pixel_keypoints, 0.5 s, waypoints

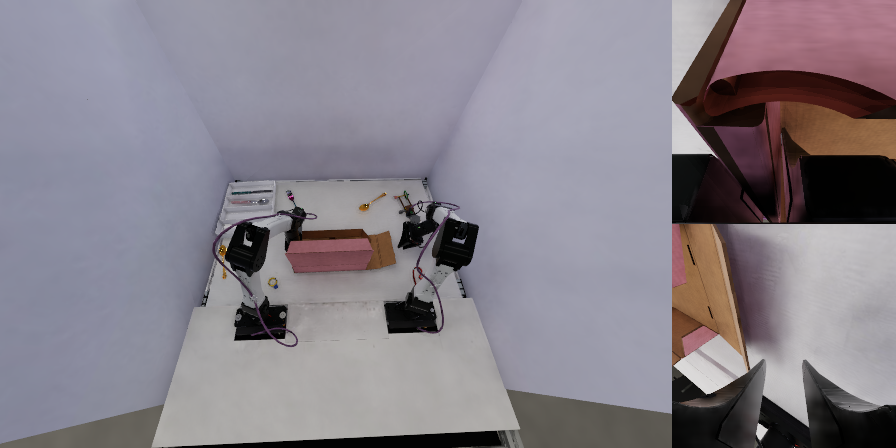R 310 100 1010, -56 39 73, 83 25 50, 32. L -190 154 1016, -2 58 81, 100 -3 5, 8. Camera 957, 1 -54 -84

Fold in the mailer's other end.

R585525522560536515565539510 L456529499462547500459548501
